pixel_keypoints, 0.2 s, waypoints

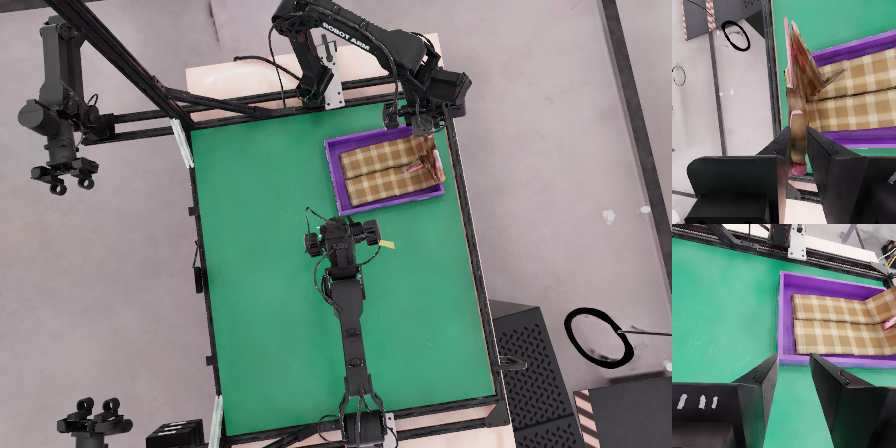R 17 -8 1088, 0 -63 77, 96 -21 -17, 28. L 216 -229 1025, 34 36 87, -94 11 33, 12. Camera 1214, -1 -12 -99

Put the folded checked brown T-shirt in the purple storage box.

R506552491496505493517498492 L575310505581357502590355505
